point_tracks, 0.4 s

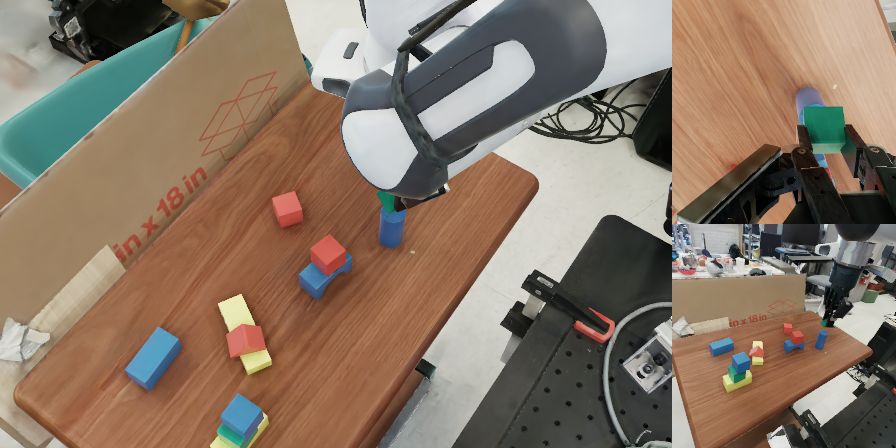R 68 -38 869, 0 51 86, 43 78 -46, 29. Camera 836, 0 -51 -86
0: (405.9, 123.4, 0.766)
1: (387.2, 173.6, 0.880)
2: (407.5, 207.0, 0.858)

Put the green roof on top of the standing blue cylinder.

0: (404.2, 124.2, 0.768)
1: (392.0, 184.3, 0.875)
2: (400.4, 198.0, 0.866)
